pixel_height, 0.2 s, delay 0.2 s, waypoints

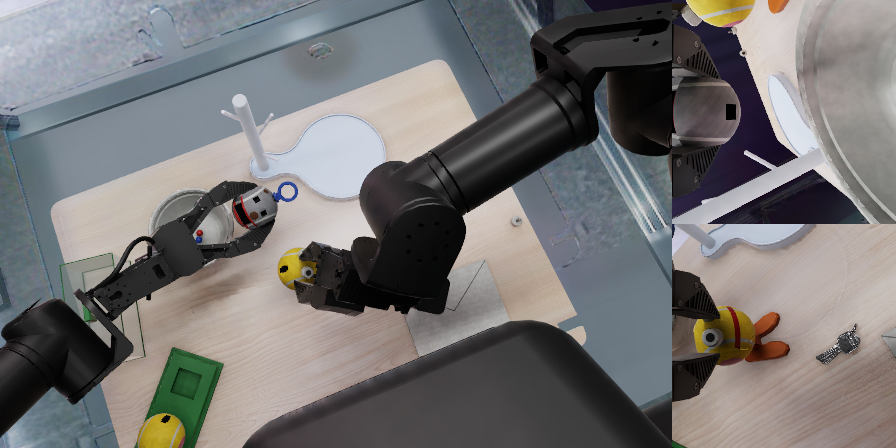R -45 784 125, -36 90 23, -22 16 -96, 34. L -122 773 230, 78 30 55, -44 -38 82, 56. Camera 904, 0 97 25, 100 0 0

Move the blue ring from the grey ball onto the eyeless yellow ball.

R313271152501499500500 L259205135500500500485
